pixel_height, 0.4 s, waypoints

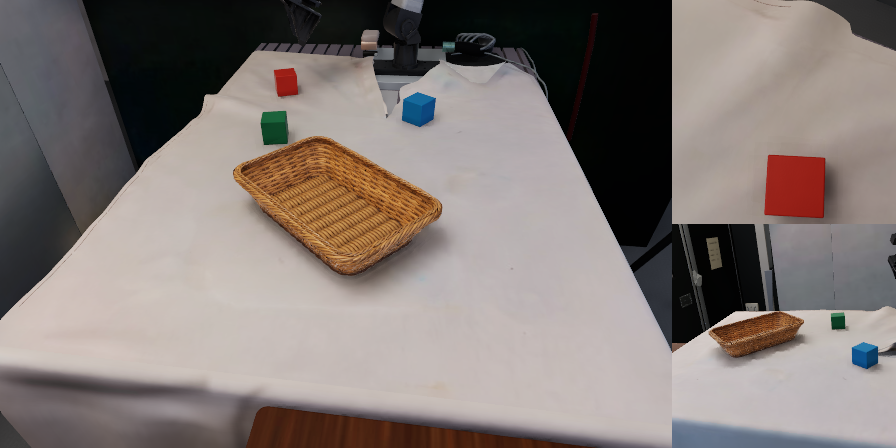R -90 319 1107, -49 86 -13, -25 0 97, 74. Camera 453, -2 62 79, 100 3 0

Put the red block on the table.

R300046110501502497500
